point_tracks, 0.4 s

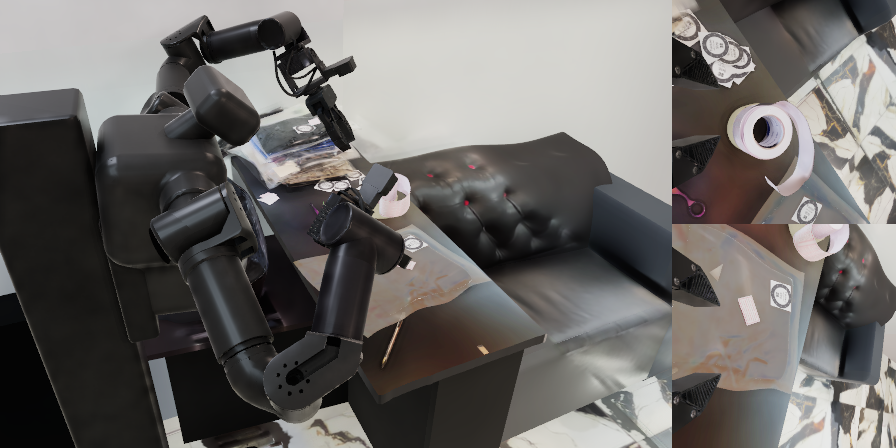R 117 64 1191, 49 30 82, 70 42 -57, 64. L 31 -218 1550, 51 77 39, -23 56 -79, 45. Camera 844, 0 -84 -54
0: (367.0, 238.3, 1.093)
1: (377.7, 245.8, 1.216)
2: (408.5, 264.0, 1.167)
10: (324.4, 105.1, 1.504)
11: (344.8, 148.5, 1.525)
12: (350.1, 137.6, 1.576)

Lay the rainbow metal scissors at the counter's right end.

0: (356.6, 218.1, 1.191)
1: (353.1, 236.7, 1.311)
2: (385.4, 246.1, 1.279)
10: (296.3, 94.6, 1.540)
11: (326.6, 130.5, 1.556)
12: (328.3, 120.9, 1.611)
